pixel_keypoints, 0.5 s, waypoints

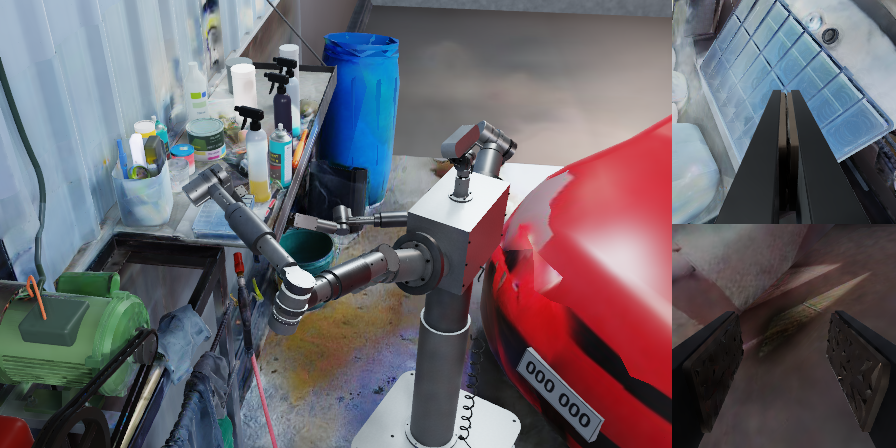R -237 -34 2233, -88 -19 -44, 44 6 -90, 44. L -284 -40 1784, -9 24 97, 61 78 -14, 0. Base. Camera 1062, 0 -83 -56

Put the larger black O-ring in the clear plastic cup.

R462495500426484502434486498 L393430534398483513398475519 B500500500
